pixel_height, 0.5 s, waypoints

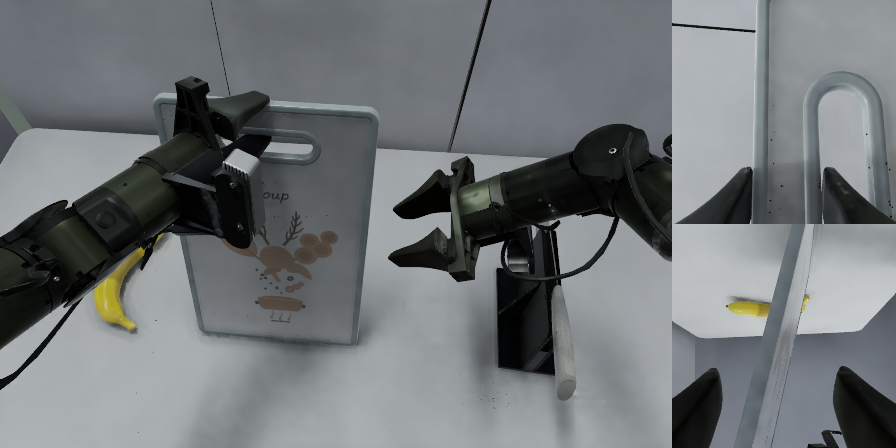R 73 485 327, -79 61 10, -15 -3 -99, 57. L -78 369 382, 56 17 81, -3 98 -19, 36. Camera 710, 0 82 58, 100 0 0

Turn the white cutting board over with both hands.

R396231222489509508501 L256112355505502498464
